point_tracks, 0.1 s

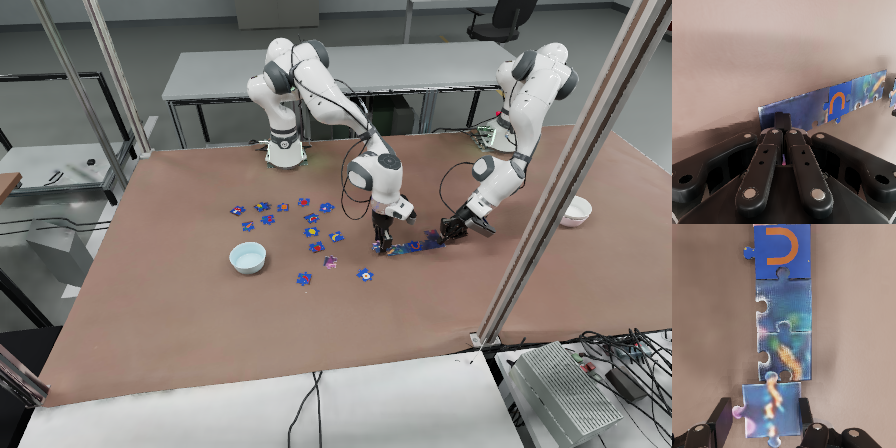R 157 72 1333, 1 73 68, 22 66 -72, 54. L 377 59 1363, -56 66 50, -82 -34 -47, 0. Camera 987, 0 -73 -68
0: (382.7, 219.2, 1.252)
1: (377.2, 237.2, 1.360)
2: (383.6, 251.8, 1.307)
10: (464.5, 218.2, 1.303)
11: (438.3, 239.4, 1.358)
12: (442.1, 241.2, 1.368)

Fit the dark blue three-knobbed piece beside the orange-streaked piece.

0: (382.8, 222.5, 1.247)
1: (377.5, 241.5, 1.351)
2: (382.3, 254.0, 1.306)
10: (463.9, 219.3, 1.306)
11: (437.7, 240.4, 1.362)
12: (441.5, 242.2, 1.371)
